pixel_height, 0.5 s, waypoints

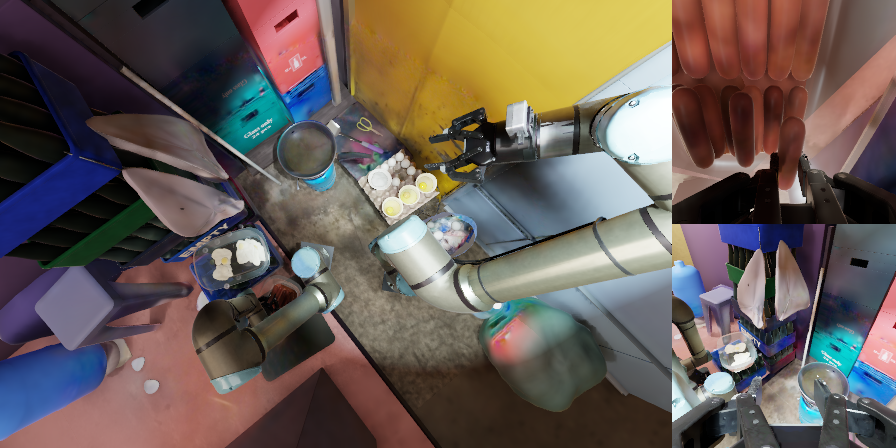R 160 526 207, -82 57 10, 12 1 99, 55. L -457 1356 -229, 6 84 54, -94 -14 32, 21. Camera 1439, -8 99 11, 100 8 0

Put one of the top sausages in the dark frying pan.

R433153914 L268302135500500500499
